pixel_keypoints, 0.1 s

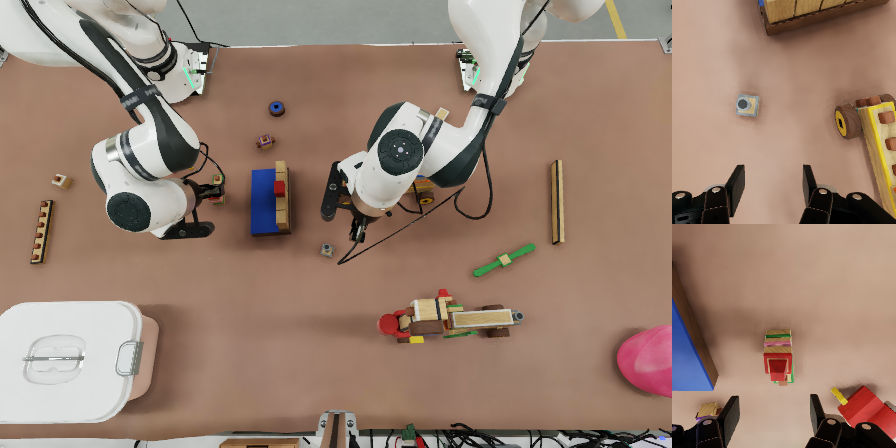R -346 -92 921, -1 -21 98, -100 8 1, 63. L 49 -1 844, -13 30 94, 22 -92 32, 52. Camera 933, -2 -35 -94

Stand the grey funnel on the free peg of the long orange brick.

R352457500387446500353450500 L519495506510497503503534506
